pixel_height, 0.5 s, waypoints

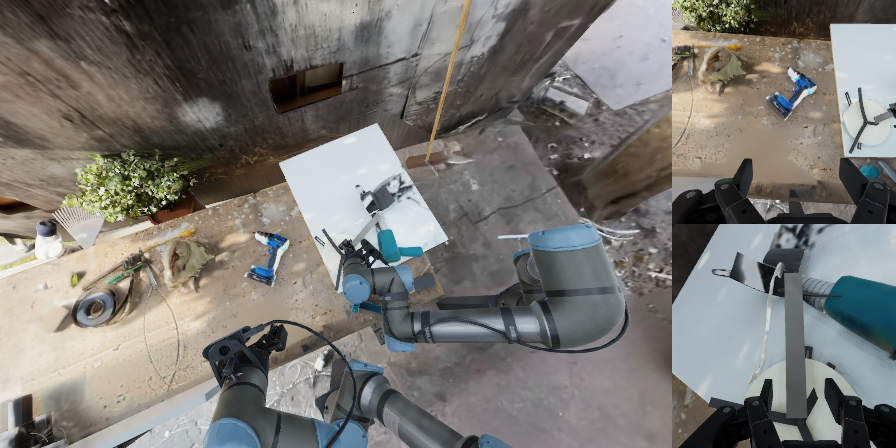R 68 968 201, 8 82 56, 73 34 -60, 56. L -196 669 -72, -19 89 41, 90 -1 44, 88. Camera 1093, -1 96 29, 100 1 0

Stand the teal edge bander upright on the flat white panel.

R355242083500500500501
